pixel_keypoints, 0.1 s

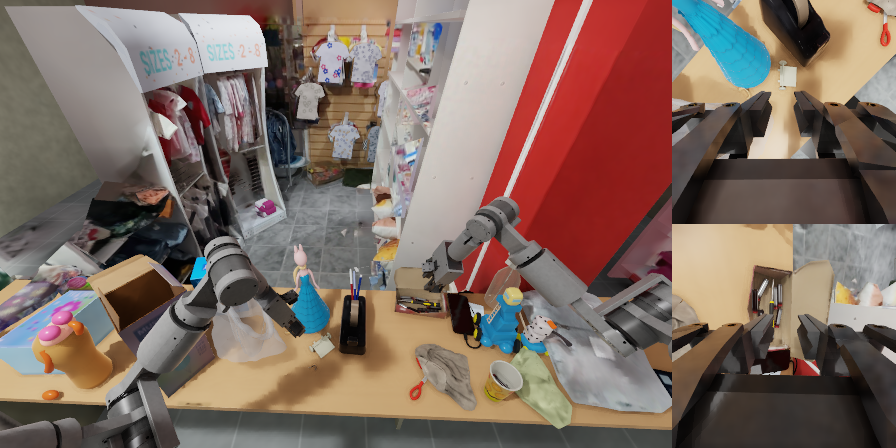R 296 185 882, -4 51 86, 8 -86 51, 28. L -107 266 715, 24 63 74, 67 44 -60, 26. Base. Camera 814, 0 -81 -58

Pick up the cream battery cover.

R605565500592598497590573503 L451636568472674552463653560 B500500500
